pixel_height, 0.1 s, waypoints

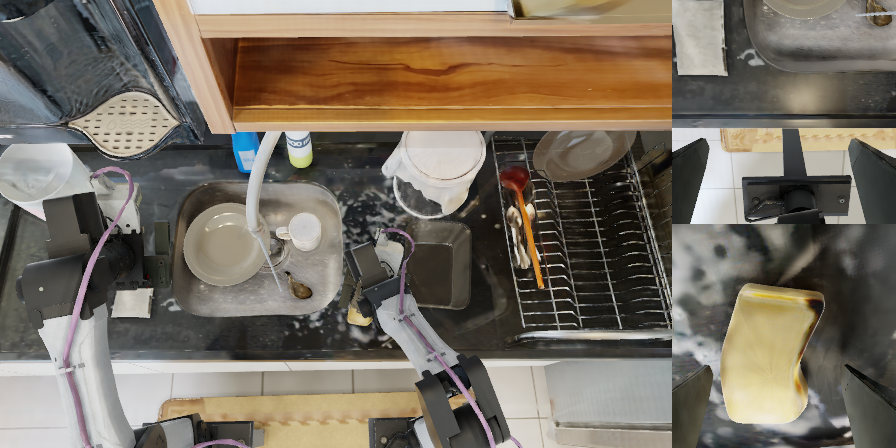R 68 1087 241, 1 94 34, 97 8 -24, 79. L -319 803 235, 1 88 48, 100 -2 1, 87. Camera 1291, 0 93 36, 100 0 0

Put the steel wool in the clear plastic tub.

R366303249503501501499 L142269488
